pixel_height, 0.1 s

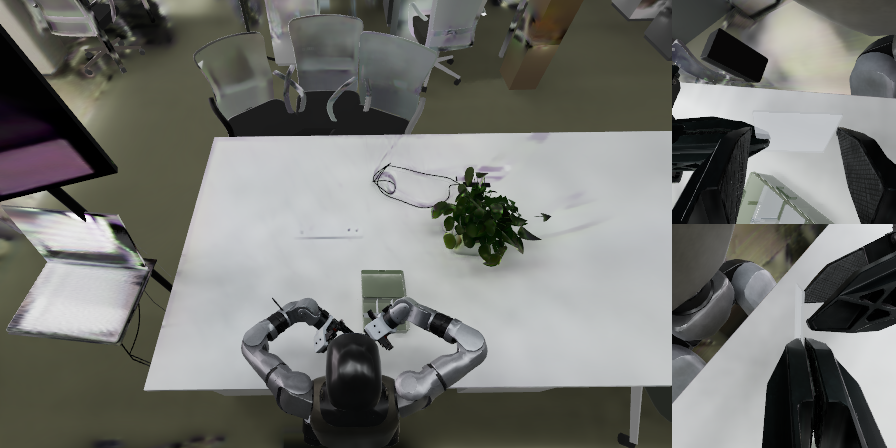R 64 1016 245, -68 62 -39, -57 -10 82, 0. L 27 1019 233, 76 39 -53, -60 73 -32, 48. Camera 1192, -1 83 55, 100 2 0

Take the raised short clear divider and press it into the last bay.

R363344174499500500499 L351348173500500500499
